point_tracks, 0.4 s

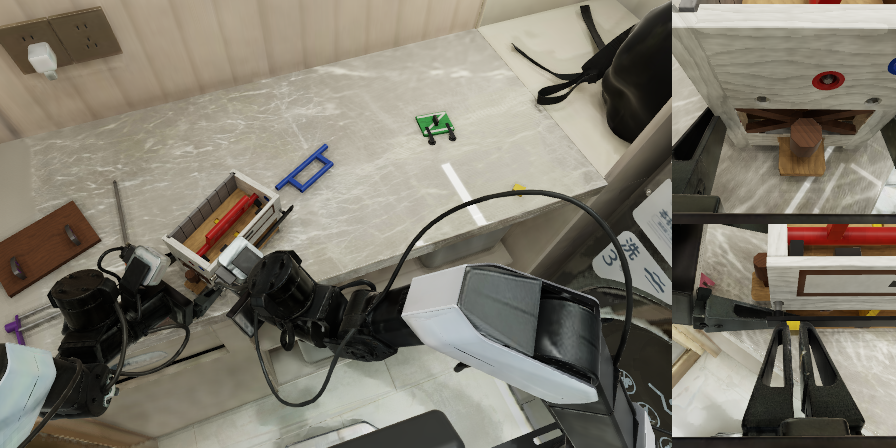R -148 87 647, -71 -16 68, 57 -70 43, 8. L -219 73 697, 51 -47 72, 83 48 -28, 90. Camera 675, 0 -52 -85
0: (287.2, 306.7, 0.565)
1: (228.8, 290.5, 0.641)
2: (241.4, 276.1, 0.653)
10: (134.1, 316.7, 0.611)
11: (224.3, 287.8, 0.682)
12: (172.5, 252.7, 0.713)

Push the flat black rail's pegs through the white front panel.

0: (285.5, 304.1, 0.567)
1: (228.9, 286.9, 0.645)
2: (237.8, 276.5, 0.653)
10: (134.0, 316.7, 0.611)
11: (214.2, 281.0, 0.688)
12: (181.9, 259.0, 0.707)
